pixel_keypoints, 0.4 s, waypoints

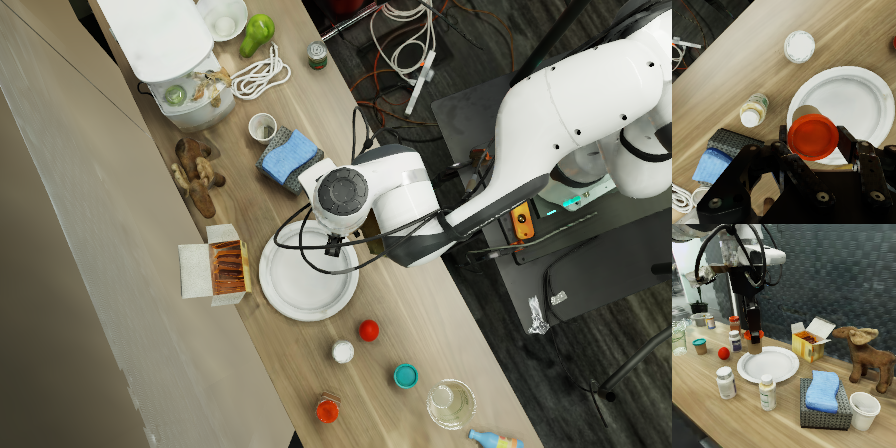R 6 2 1160, 0 14 99, -21 97 -14, 51. Camera 1321, 0 -14 -99

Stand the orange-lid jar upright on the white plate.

R474542545478539538475561543
